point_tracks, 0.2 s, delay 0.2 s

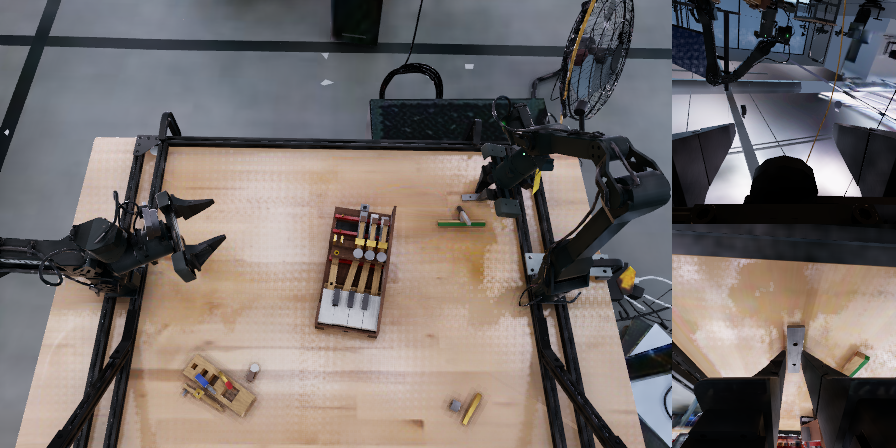R 344 -70 1170, -36 41 83, 8 91 -42, 16. L -227 -6 909, 92 -38 9, -37 -77 52, 80. Camera 1040, 2 -42 -91
0: (513.6, 169.3, 1.070)
1: (478.6, 188.3, 1.177)
2: (481.5, 201.5, 1.162)
10: (152.0, 245.6, 0.898)
11: (207.3, 200.6, 0.935)
12: (220.5, 241.9, 0.884)

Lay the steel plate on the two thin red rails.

0: (515.5, 166.0, 1.057)
1: (480.7, 188.3, 1.162)
2: (482.5, 195.8, 1.154)
10: (152.0, 245.6, 0.898)
11: (207.3, 200.6, 0.935)
12: (220.5, 241.8, 0.884)
